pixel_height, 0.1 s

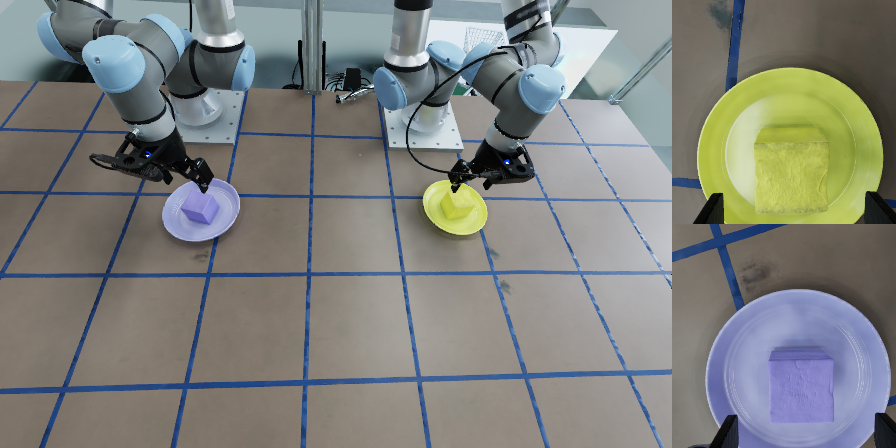R -314 579 429, 0 100 0, -97 0 25, 87. L 384 600 469, 0 100 0, -99 0 -14, 87. Camera 708, 5 86 50, 100 -6 0

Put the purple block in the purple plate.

done
